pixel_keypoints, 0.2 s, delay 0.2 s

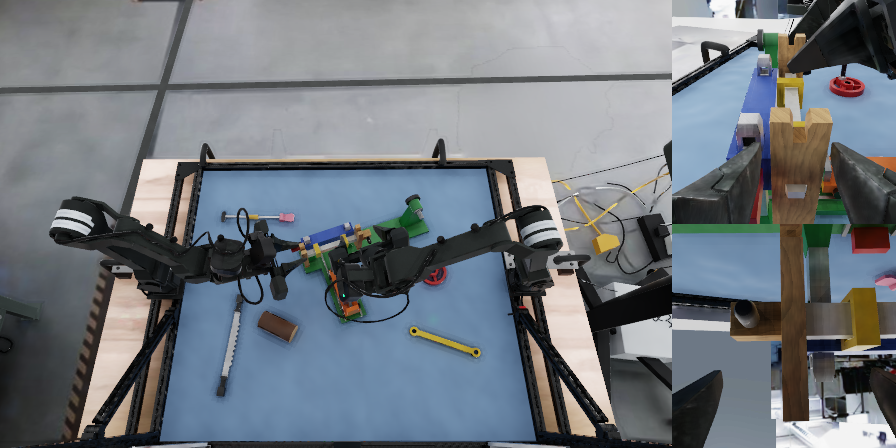R 56 24 970, -29 -52 80, -94 31 -14, 79. L -87 69 962, 91 -20 36, 34 85 -39, 36. Camera 1031, -1 -42 -91

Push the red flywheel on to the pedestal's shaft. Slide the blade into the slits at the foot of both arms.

R542560497544505498503526497 L412561498465557499458531496
